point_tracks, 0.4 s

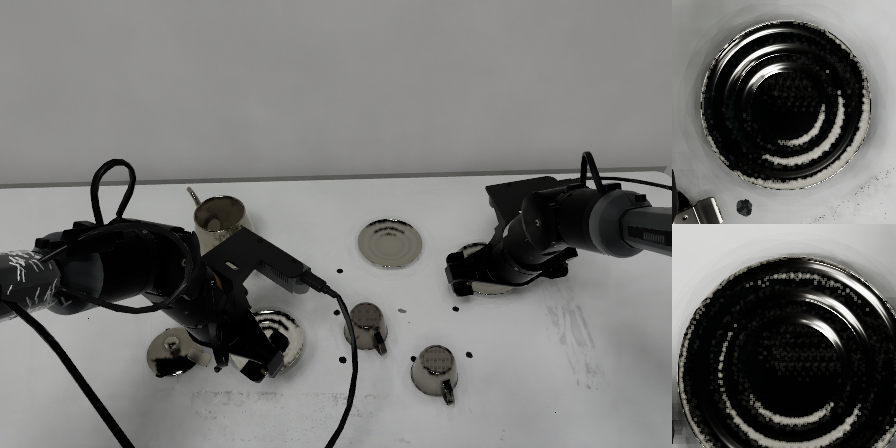R 211 70 760, -7 34 94, 98 -16 13, 99. L -109 135 651, 19 51 84, 78 44 -44, 99. Camera 620, -2 -69 -72
0: (526.9, 249.6, 0.648)
1: (450.5, 283.5, 0.752)
2: (533.1, 267.9, 0.768)
10: (200.7, 299.9, 0.550)
11: (279.5, 369.0, 0.625)
12: (206.8, 314.3, 0.678)

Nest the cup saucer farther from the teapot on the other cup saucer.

0: (521.2, 237.8, 0.661)
1: (446.0, 271.4, 0.766)
2: (527.7, 256.8, 0.783)
10: (200.9, 300.1, 0.550)
11: (280.0, 369.4, 0.624)
12: (206.7, 314.4, 0.678)
